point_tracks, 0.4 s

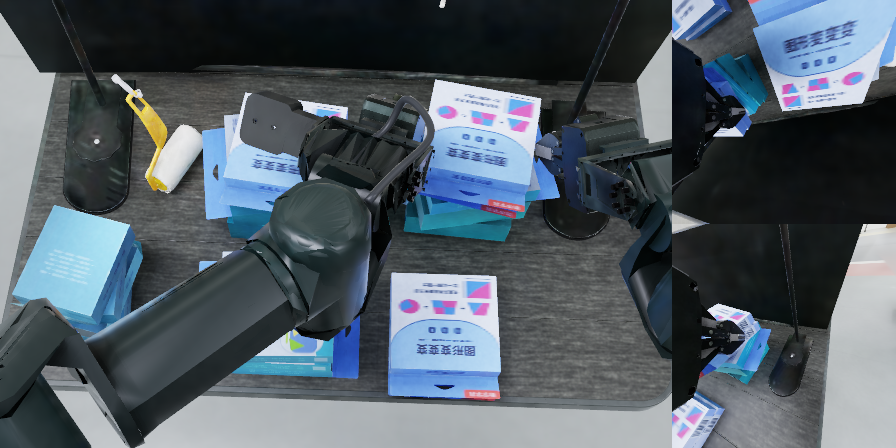R 226 -78 872, -22 -23 95, 15 95 27, 0. L 79 -102 886, 31 -26 91, 23 -91 -34, 0. Camera 907, 0 -42 -91
0: (614.7, 167.9, 0.758)
1: (552.0, 139.4, 0.869)
2: (553.6, 158.2, 0.875)
10: (381.1, 148.3, 0.776)
11: (412.5, 118.8, 0.882)
12: (407.7, 136.8, 0.889)

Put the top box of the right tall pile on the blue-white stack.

0: (607.8, 163.6, 0.754)
1: (546.2, 135.7, 0.866)
2: (547.9, 154.5, 0.871)
10: (388.5, 144.6, 0.770)
11: (418.9, 115.1, 0.876)
12: (413.9, 133.2, 0.883)
